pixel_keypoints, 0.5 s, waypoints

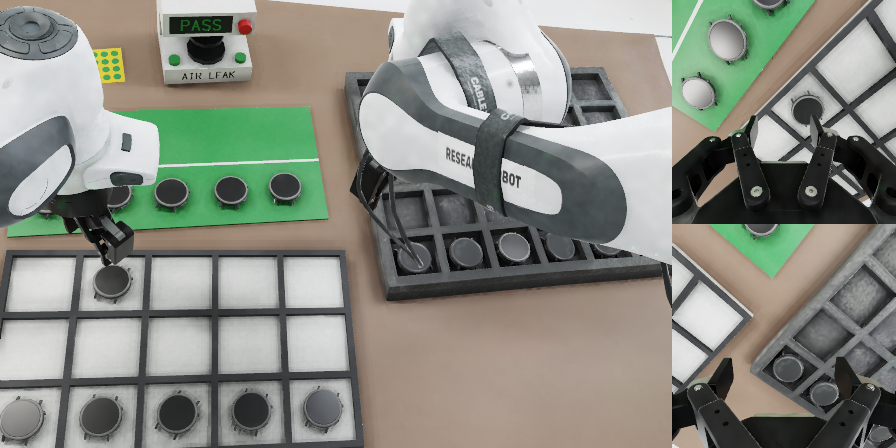R 66 -49 887, -15 51 85, 65 -60 47, 87. L -290 20 860, -15 50 85, 75 62 -23, 60. Camera 858, 15 -51 -85

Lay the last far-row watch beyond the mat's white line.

R575346504523477502579400504 L256468496295582496247515497
